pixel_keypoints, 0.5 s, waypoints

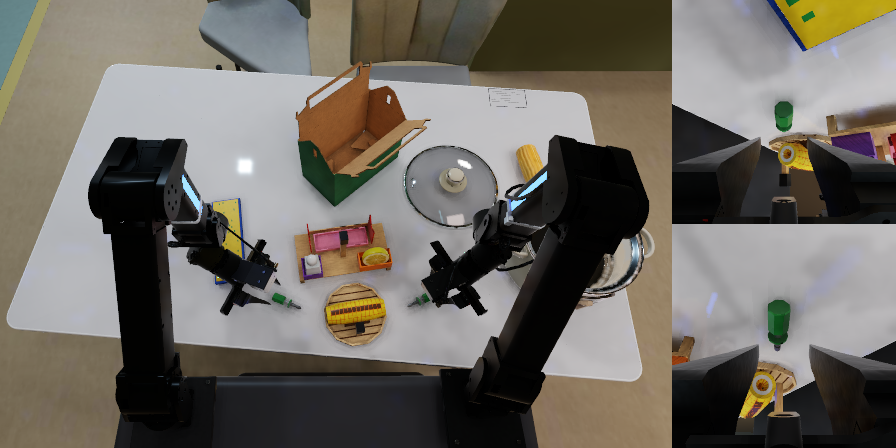R 215 150 876, -43 56 70, 46 81 -36, 41. L -142 148 879, 65 54 54, 40 -84 37, 45. Camera 912, 0 -40 -92

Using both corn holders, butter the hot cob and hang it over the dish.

R638562504593579507608620504 L392562500441584499429620501
